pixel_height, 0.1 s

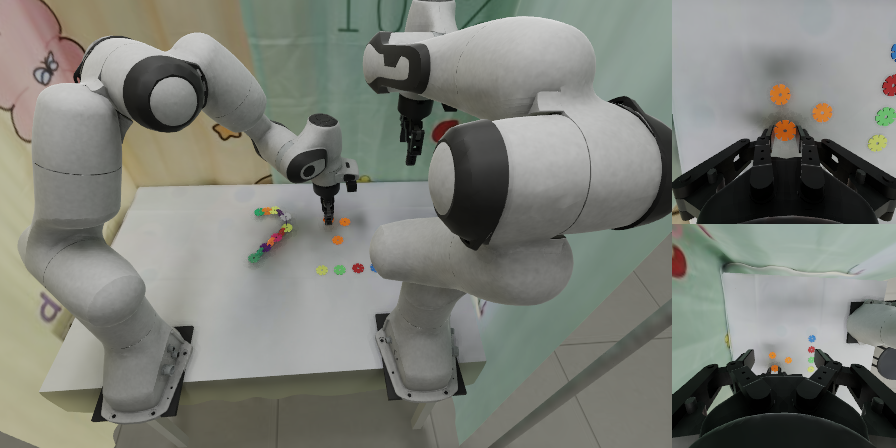R 170 554 745, -1 100 0, 4 0 -100, 85. L -26 818 782, 1 100 1, 10 1 -99, 30. Camera 863, 0 74 67, 100 0 0

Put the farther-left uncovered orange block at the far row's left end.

L329216034499500502487
